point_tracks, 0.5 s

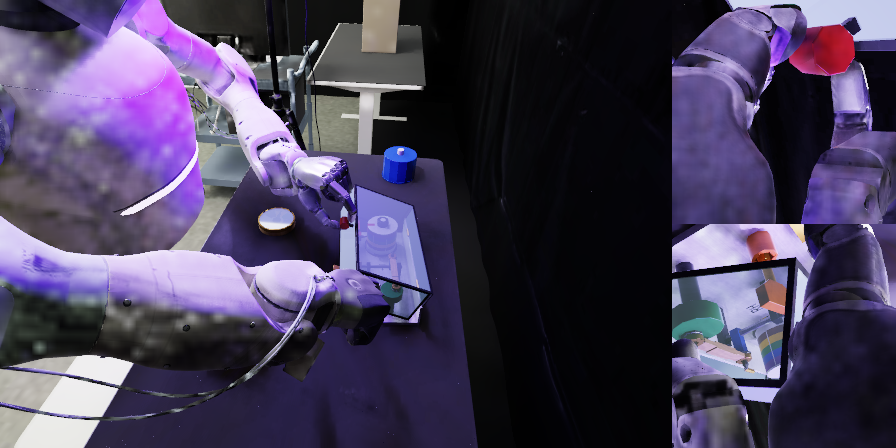R 19 150 658, 2 58 82, -97 22 -13, 78, tips -59 -48 196, -59 -144 202, -27 -77 97, -7 -80 92, 12 -87 82. L 17 -2 811, 49 87 -11, 73 -47 -50, 20, tips -46 77 188, -44 111 193, -27 81 97, -7 82 90, 12 88 79. Camera 653, 0 -78 -63
0: (348.0, 282.8, 0.560)
1: (377.0, 309.6, 0.664)
2: (318.2, 324.5, 0.652)
3: (-0.059, -0.048, 0.196)
4: (-0.059, -0.144, 0.202)
5: (-0.027, -0.077, 0.097)
6: (-0.007, -0.080, 0.092)
7: (0.012, -0.087, 0.082)
10: (315.4, 171.5, 0.824)
11: (352.0, 218.0, 0.801)
12: (337.2, 227.5, 0.821)
13: (-0.046, 0.077, 0.188)
14: (-0.044, 0.111, 0.193)
15: (-0.027, 0.081, 0.097)
16: (-0.007, 0.082, 0.090)
17: (0.012, 0.088, 0.079)

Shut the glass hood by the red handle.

0: (348.2, 283.0, 0.560)
1: (377.5, 309.6, 0.664)
2: (318.0, 324.6, 0.652)
3: (-0.059, -0.049, 0.196)
4: (-0.058, -0.143, 0.202)
10: (315.9, 172.5, 0.826)
11: (351.0, 220.2, 0.804)
12: (336.0, 229.1, 0.826)
14: (-0.044, 0.112, 0.194)
